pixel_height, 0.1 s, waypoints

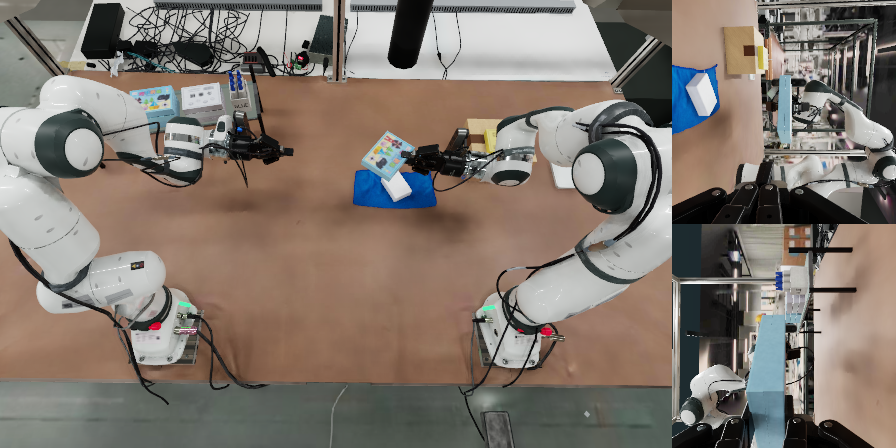R 223 904 619, -99 -1 13, -1 100 1, 27. L -121 906 634, 100 3 -7, 3 -100 0, 0. Camera 1159, 2 91 40, 100 -2 0

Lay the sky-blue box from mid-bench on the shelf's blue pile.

R386162246498479499474 L295158262499519496501
